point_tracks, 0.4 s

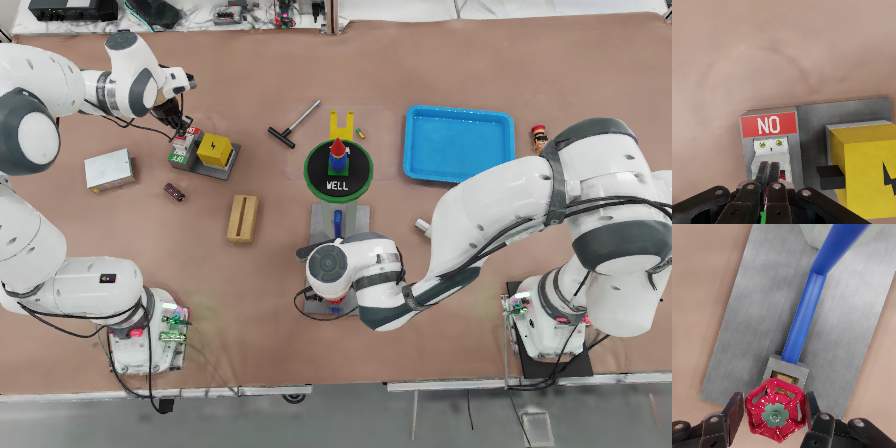R -3 174 1052, 3 31 95, 95 -30 6, 52. L -457 -272 1217, 2 35 94, 94 32 -14, 0. Camera 1120, -2 -37 -93
0: (333.0, 284.0, 0.938)
1: (321.4, 296.4, 1.050)
2: (348.2, 287.7, 1.054)
10: (165.1, 106.6, 1.104)
11: (184.6, 132.8, 1.215)
12: (178.4, 130.8, 1.218)

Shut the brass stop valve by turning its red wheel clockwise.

0: (335.5, 284.2, 0.941)
1: (330.3, 294.4, 1.053)
2: (342.6, 292.3, 1.054)
10: (166.0, 108.1, 1.108)
11: (185.2, 134.4, 1.218)
12: (179.2, 132.4, 1.221)
